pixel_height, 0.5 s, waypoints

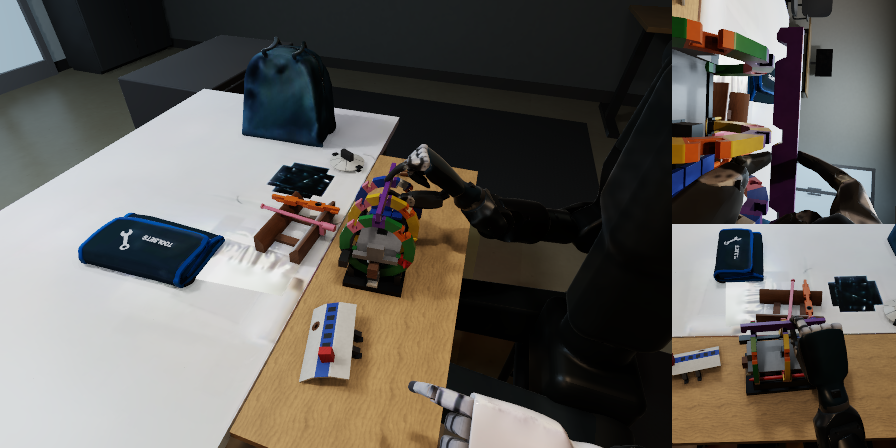R 94 397 594, -98 19 0, -19 -98 0, 20, tips 9 93 176, 9 134 187, -6 89 119, -24 94 123, -44 99 121. L 100 422 221, -60 49 63, -71 -69 -14, 37, tips -14 98 176, -12 157 180, 3 103 116, 23 104 115, 41 111 118. Camera 570, 0 63 77, 100 0 0

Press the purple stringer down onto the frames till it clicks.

R388190164501500500480t500500500i500500500r500500500 L427391147500500500505t500501500i500499500
